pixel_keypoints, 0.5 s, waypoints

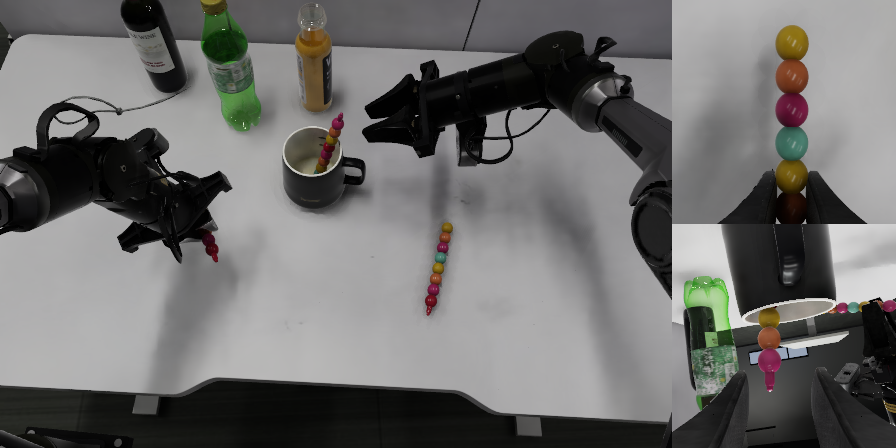R 51 -130 675, -87 16 47, -15 81 -56, 33. L -174 3 687, 23 25 94, 85 -53 -6, 15. Camera 703, 0 -43 -90

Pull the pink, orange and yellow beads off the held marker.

R621331372515326361513393370 L321414391414441379409465377
